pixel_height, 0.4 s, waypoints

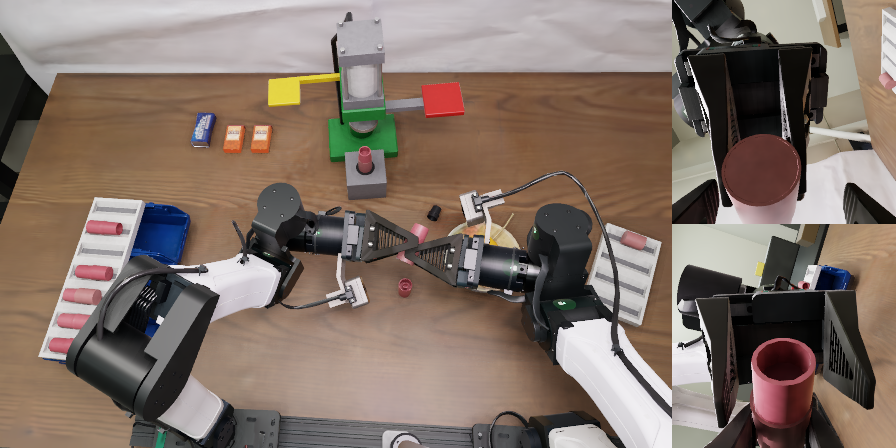R 61 631 242, -96 14 25, 20 95 24, 25. L 54 632 261, 99 -1 -13, 5 95 31, 58. Camera 856, -7 90 42, 100 8 0

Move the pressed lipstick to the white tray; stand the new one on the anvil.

R414258218497501499495 L408236224500494500500
